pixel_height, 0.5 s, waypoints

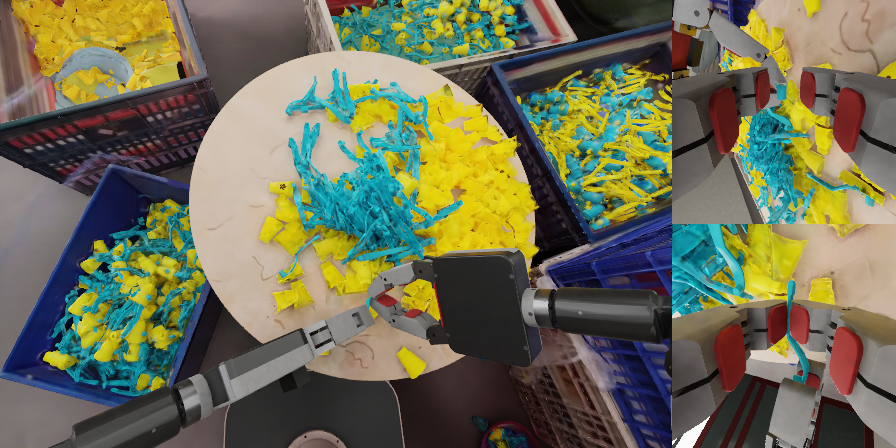R 126 607 40, -57 82 10, 21 27 -94, 12. L 85 570 -5, 76 57 30, -51 82 -27, 38. Camera 668, 8 96 28, 100 -9 0

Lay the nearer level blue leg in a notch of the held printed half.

R375295060500500500499 L359321093501501500499
